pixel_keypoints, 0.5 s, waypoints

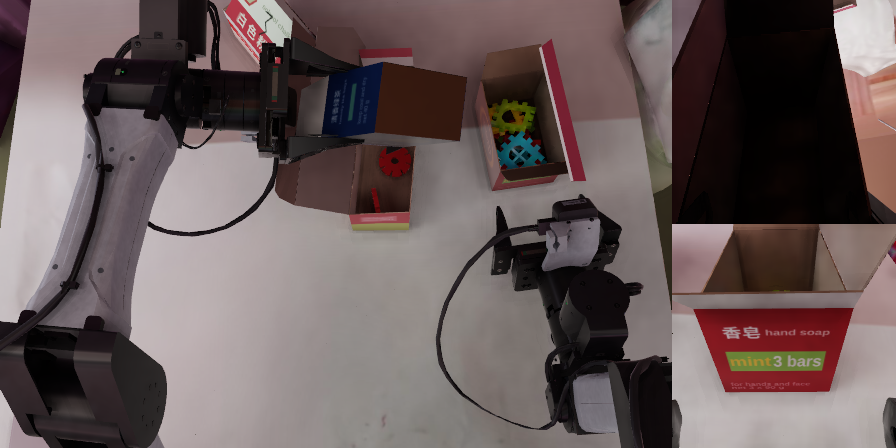R 253 -15 828, -8 -82 56, 99 -15 -7, 98. L 14 -115 659, 99 3 11, 3 -100 0, 65. Camera 873, -10 -25 -96

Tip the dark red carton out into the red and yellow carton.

R730610500656492500751471500 L429333477549304523536421533
